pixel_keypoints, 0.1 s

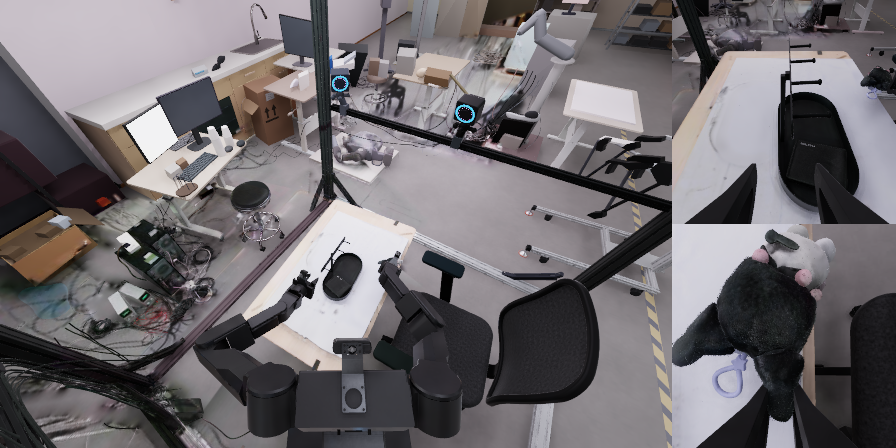R 278 252 1374, 17 24 96, 87 43 -26, 15. L -105 247 1205, 47 -40 79, 87 36 -34, 40. Camera 1276, -2 -66 -75

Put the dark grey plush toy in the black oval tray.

R548565481546565482549568486 L462604500482583502473577498
